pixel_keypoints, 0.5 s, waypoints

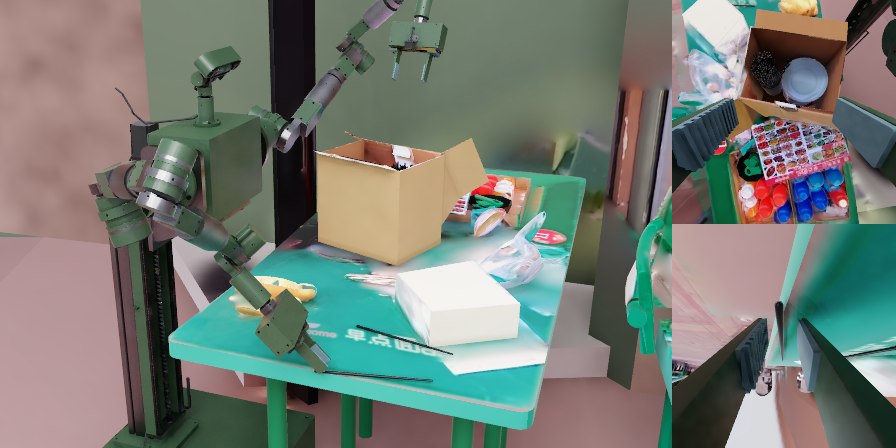R -30 281 1628, 67 73 16, 15 -34 93, 25. L 207 -417 2256, -20 98 -6, -87 -16 46, 86. Camera 847, 0 -94 -34

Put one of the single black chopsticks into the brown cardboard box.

R446647503484713512486705497 L581219500555278501591282499
